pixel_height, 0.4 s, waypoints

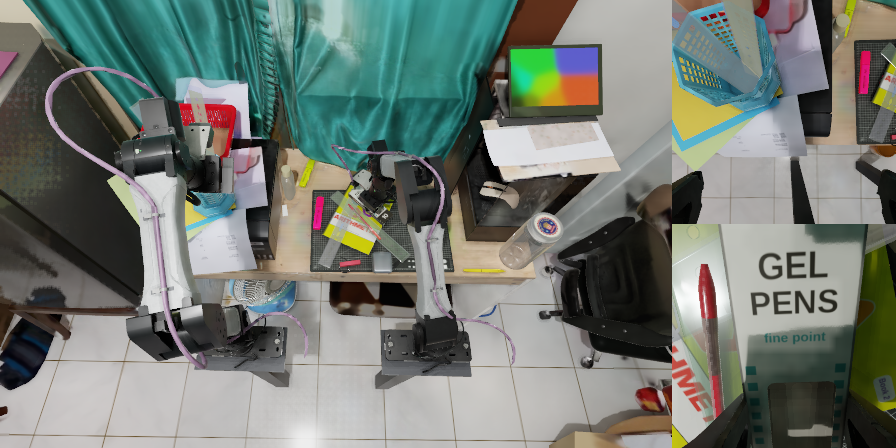R 131 1026 595, -8 100 5, 71 2 70, 45. L -258 645 434, 0 89 46, 100 1 0, 90. Camera 1081, 1 89 46, 100 -1 0

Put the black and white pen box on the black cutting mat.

R373201074503500501497 L206179436
